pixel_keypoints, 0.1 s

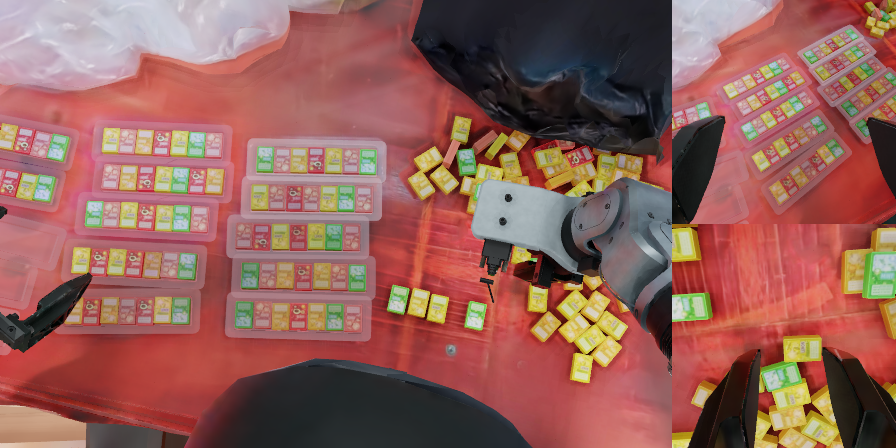R 177 26 775, -25 16 95, 29 -93 24, 33. L -225 20 629, 51 -47 71, 79 58 -19, 82. Camera 799, 0 -22 -98

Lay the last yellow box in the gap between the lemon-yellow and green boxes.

R767500500690574501703487501 L103676500253600500156482500
